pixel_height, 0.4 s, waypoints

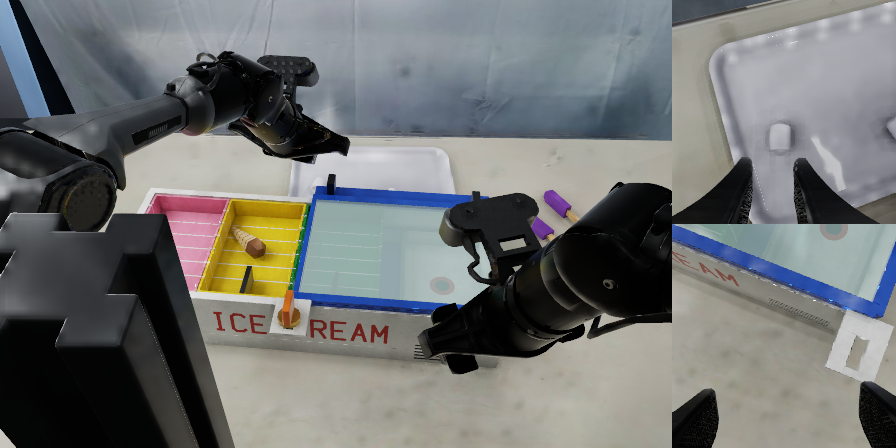R 136 441 340, -14 91 40, 95 0 32, 74. L -47 488 703, 22 79 57, 94 -1 -35, 22. Camera 592, 0 66 75, 100 0 0

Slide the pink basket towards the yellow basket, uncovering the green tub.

R484338151500500500501 L261162121484491503499
